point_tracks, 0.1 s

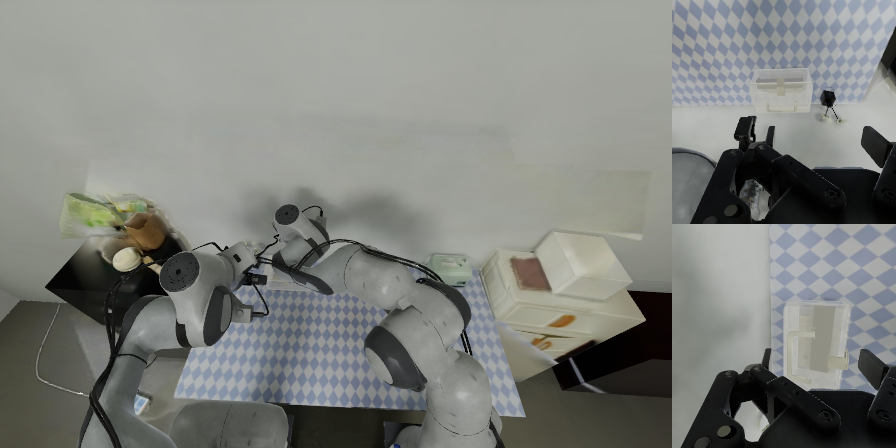R -137 115 1060, 0 42 91, -5 91 -42, 88. L -266 163 802, 1 24 97, -100 -7 3, 88. Camera 1104, 2 -68 -74
0: (297.1, 242.6, 0.951)
1: (302.4, 240.7, 1.082)
2: (299.5, 266.9, 1.037)
10: (230.2, 277.3, 0.686)
11: (228.2, 277.6, 0.804)
12: (264.1, 280.5, 0.801)

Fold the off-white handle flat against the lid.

done
